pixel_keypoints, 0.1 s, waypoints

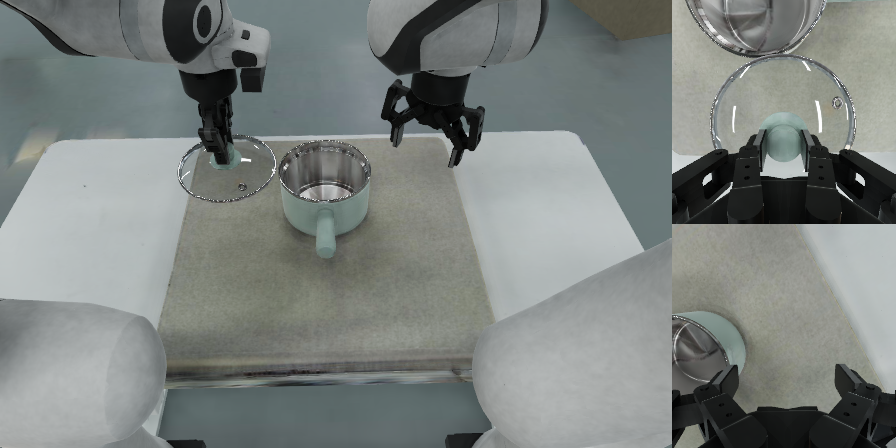R 136 -111 780, -3 67 74, 87 38 -30, 85. L -175 -121 795, -1 66 75, 0 75 -66, 30. Camera 722, -1 -68 -74

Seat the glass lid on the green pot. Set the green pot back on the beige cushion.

R666290459614381465682413460 L435266520442374527443362502
